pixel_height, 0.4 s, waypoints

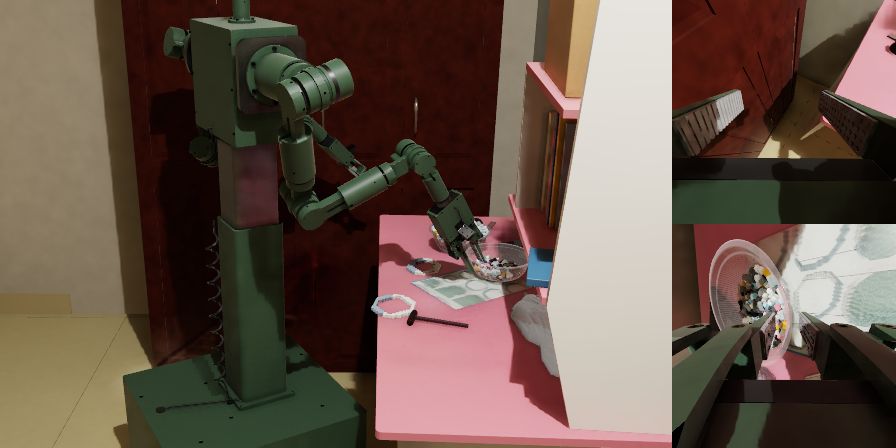R 366 811 1935, 45 85 26, -74 52 -43, 29. L 98 766 2540, 61 70 37, 49 4 -87, 85. Base. Head -49 46. Camera 869, 0 34 94, 100 0 0

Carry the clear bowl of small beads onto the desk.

R476263053500500500481 L366179103 B500500500 E500500
